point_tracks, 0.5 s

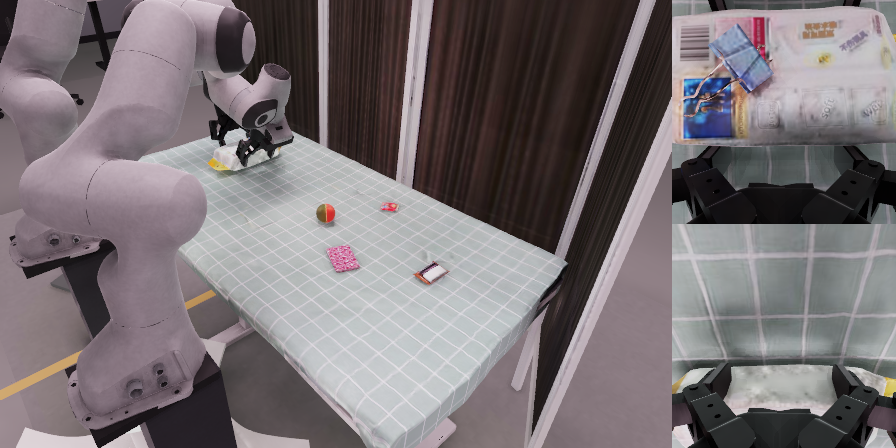R -240 -197 1438, -28 56 78, -76 36 -54, 85. L -312 -247 1506, 19 92 35, -76 37 -54, 85. Camera 679, 0 -83 -56
0: (263.5, 131.0, 1.345)
1: (271.4, 154.3, 1.467)
2: (242.1, 164.3, 1.410)
10: (227.7, 108.4, 1.464)
11: (223.3, 150.9, 1.478)
12: (252.0, 141.7, 1.535)

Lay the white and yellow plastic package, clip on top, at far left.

0: (263.3, 134.6, 1.354)
1: (271.2, 157.0, 1.477)
2: (241.9, 167.1, 1.421)
10: (228.9, 113.2, 1.469)
11: (224.7, 155.5, 1.482)
12: (253.2, 146.3, 1.539)
